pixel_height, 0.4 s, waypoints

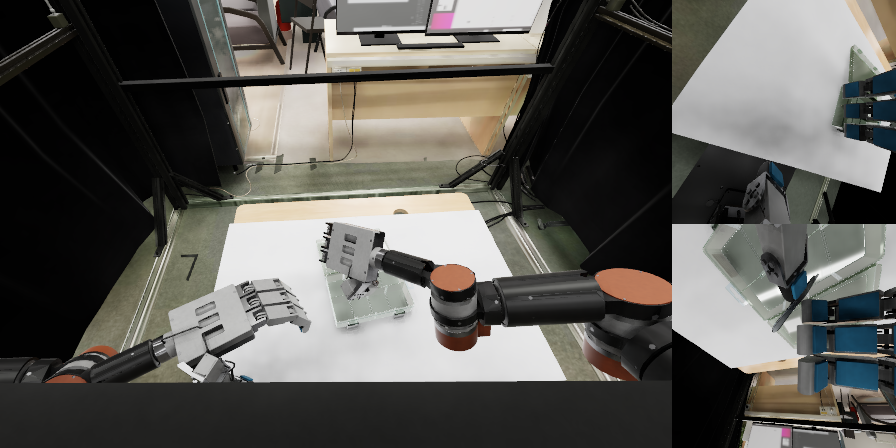R 68 618 387, 61 68 40, 51 5 -86, 0, tips -98 -74 129, -83 -87 116, -50 -87 91, -26 -103 86. L -155 604 167, 7 100 -4, 47 0 88, 115, tips -103 43 145, -140 179 140, -110 195 139, -80 208 137. Base. Head 0 50. Camera 701, -1 77 64, 100 1 0

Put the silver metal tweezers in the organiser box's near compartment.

R366268083500505513500t499501501i500499501m500500500r500500500 L264355094500500500501t500500500i500500500m500499500r500499500 B500500501 E500499
